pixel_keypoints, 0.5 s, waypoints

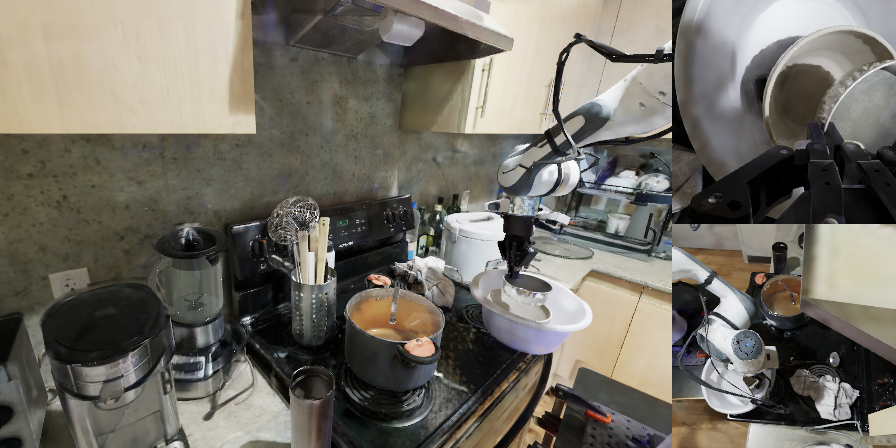R 492 139 902, -2 99 15, 14 15 -98, 4. Camera 574, 3 -95 -31

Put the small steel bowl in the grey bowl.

R676542525669602523673604532
